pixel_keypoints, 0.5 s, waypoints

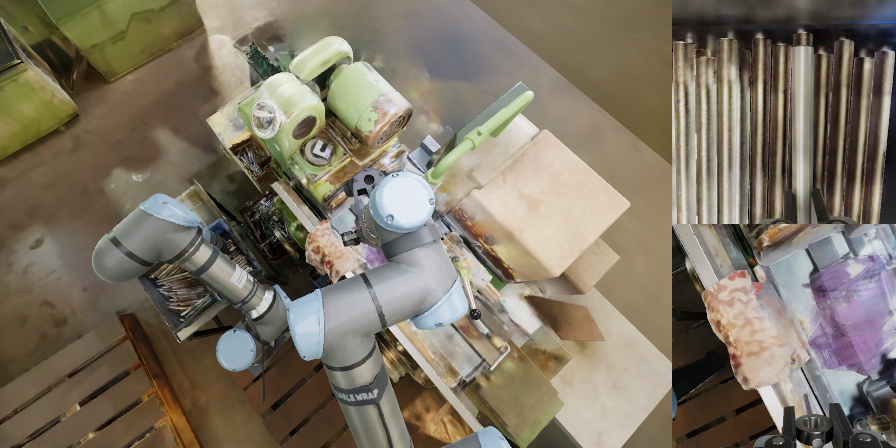R 74 29 675, -2 19 98, 96 -26 7, 22. L -468 120 1314, 1 26 96, -65 -73 20, 11. Camera 1338, 0 -26 -97

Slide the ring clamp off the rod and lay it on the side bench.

R542504500529521501537518498 L383533505392539503395544505
